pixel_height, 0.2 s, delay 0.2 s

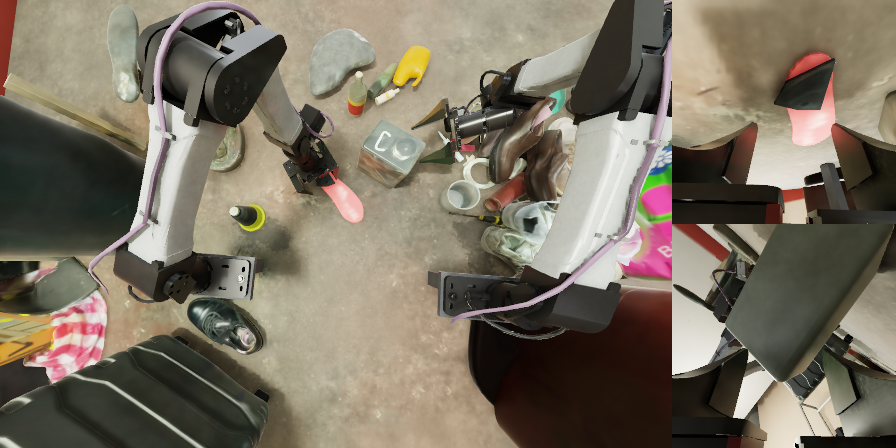R 200 579 277, -87 49 -4, 37 59 -72, 87. L -71 700 209, 17 98 -3, 86 -14 49, 86. Camera 741, -4 99 11, 100 4 0

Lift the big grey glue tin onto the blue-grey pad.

R421143162500500500501 L336172091532547462501
